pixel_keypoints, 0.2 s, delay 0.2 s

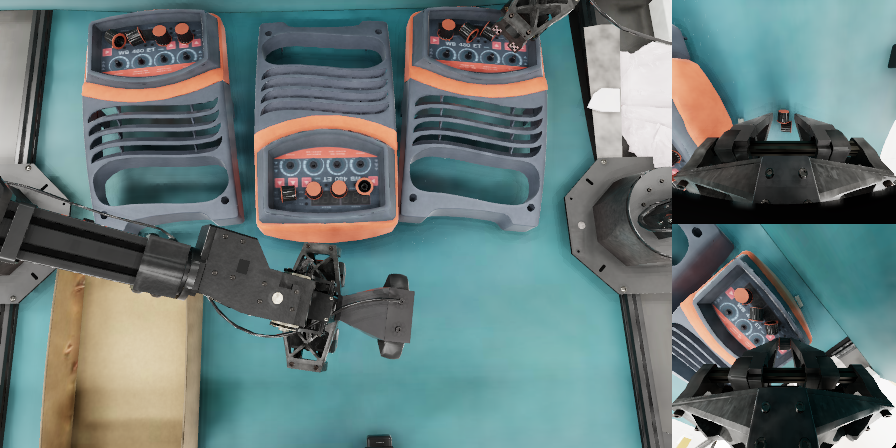R 258 -283 654, -13 8 99, 67 -73 15, 18. L -17 117 638, 13 21 97, -12 97 -20, 34. Camera 675, 1 -20 -98

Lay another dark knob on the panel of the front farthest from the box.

R731141506674221506684205503 L472620516484657513489595514
